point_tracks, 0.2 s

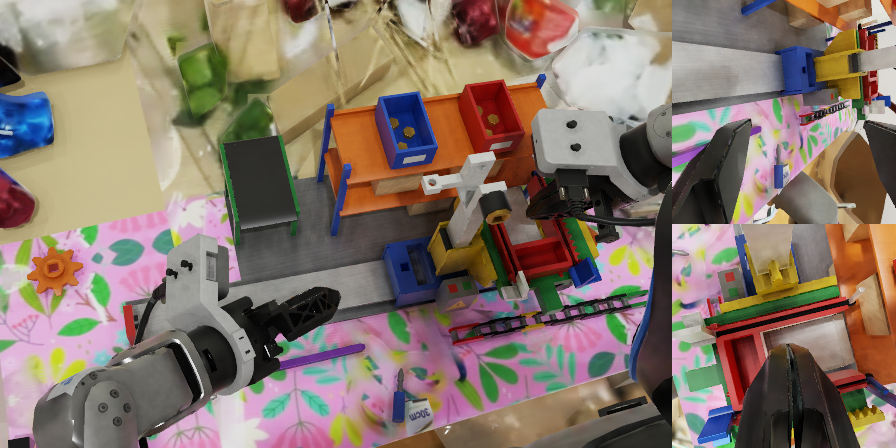R 179 -12 689, -59 37 72, -2 -90 44, 0. L -27 72 650, 61 -25 75, 67 -34 -66, 64. Camera 715, 10 -45 -89
0: (657.6, 150.9, 0.602)
1: (539.6, 220.5, 0.684)
2: (536.4, 200.5, 0.693)
10: (196.2, 365.4, 0.560)
11: (336.8, 296.0, 0.622)
12: (272.4, 322.9, 0.678)

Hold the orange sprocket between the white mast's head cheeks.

0: (657.6, 151.2, 0.603)
1: (539.6, 220.7, 0.684)
2: (536.5, 200.7, 0.693)
10: (176.2, 362.3, 0.554)
11: (314.7, 291.0, 0.623)
12: (246.3, 319.5, 0.675)
